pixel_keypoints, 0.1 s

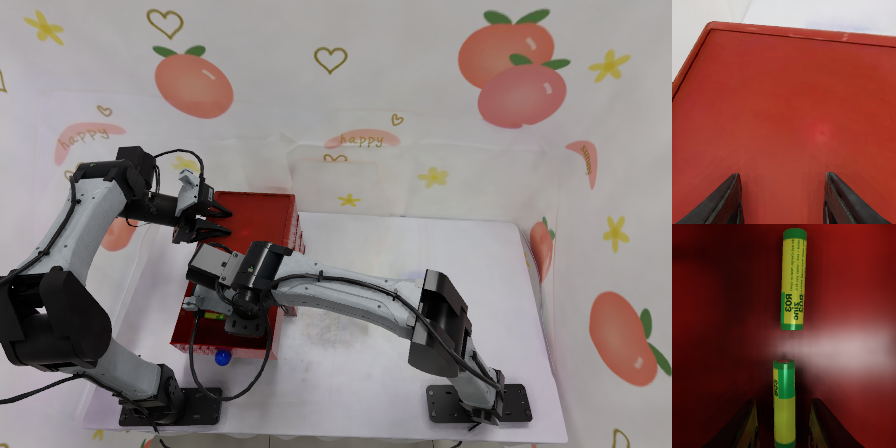R -173 179 717, -30 49 82, 7 -84 53, 27. L -223 -4 757, 84 20 50, 11 85 -52, 40. Camera 866, -2 -52 -85

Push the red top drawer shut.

R416598444402652448409609454 L325478505388516508389482505
